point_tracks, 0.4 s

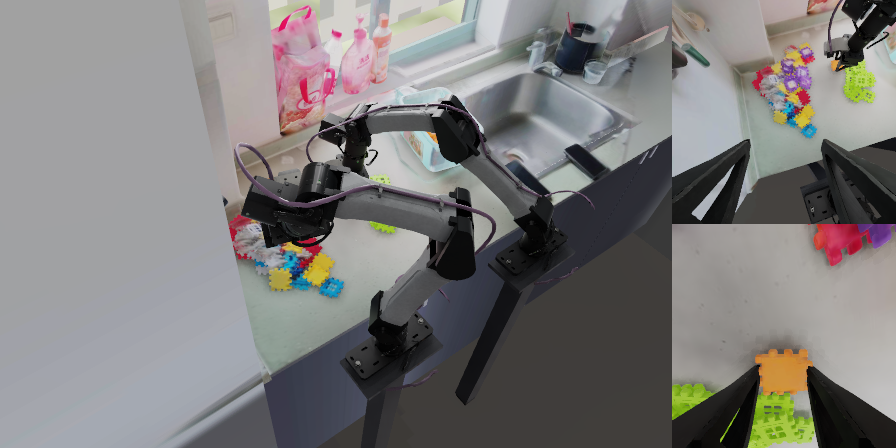R 34 -97 1492, -12 67 73, -27 -73 63, 47. L -87 2 1042, -20 7 98, 95 -23 21, 72. Camera 1093, 1 -65 -76
0: (354.4, 156.6, 1.404)
1: (351.7, 197.6, 1.471)
2: (345.0, 181.0, 1.513)
10: (299.5, 220.3, 0.925)
11: (314.1, 219.8, 1.052)
12: (268.6, 230.5, 1.033)

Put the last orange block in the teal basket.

0: (353.6, 154.7, 1.397)
1: (347.6, 190.5, 1.478)
2: (345.2, 184.8, 1.492)
10: (299.6, 220.4, 0.925)
11: (314.2, 219.9, 1.052)
12: (268.7, 230.5, 1.033)
